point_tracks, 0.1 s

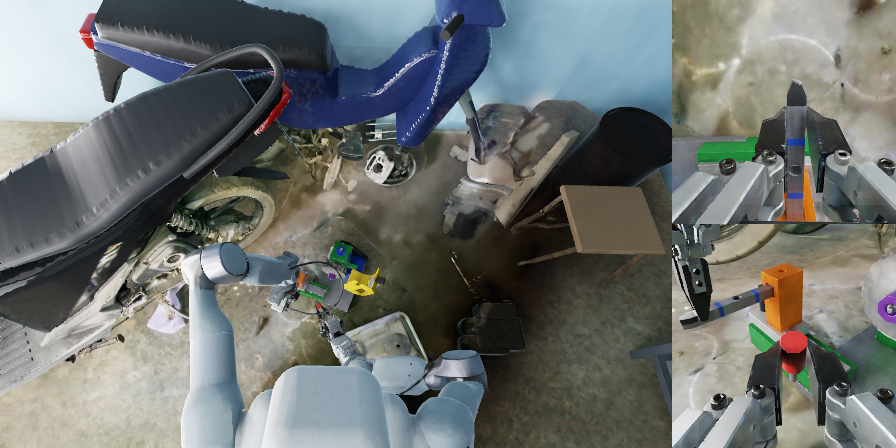R -64 312 1423, -49 -60 63, 86 -46 23, 16. L -182 297 1448, -5 51 86, -92 -35 15, 12. Camera 1557, 1 -44 -90
0: (334.4, 332.1, 1.347)
1: (314.7, 309.6, 1.419)
2: (323.0, 304.7, 1.427)
10: (286.6, 290.4, 1.345)
11: (284.7, 300.1, 1.451)
12: (292.3, 303.3, 1.446)

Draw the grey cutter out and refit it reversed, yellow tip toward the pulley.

0: (334.3, 332.2, 1.347)
1: (316.5, 308.6, 1.421)
2: (321.1, 305.9, 1.425)
10: (287.8, 288.5, 1.349)
11: (287.4, 298.9, 1.454)
12: (292.2, 300.8, 1.451)
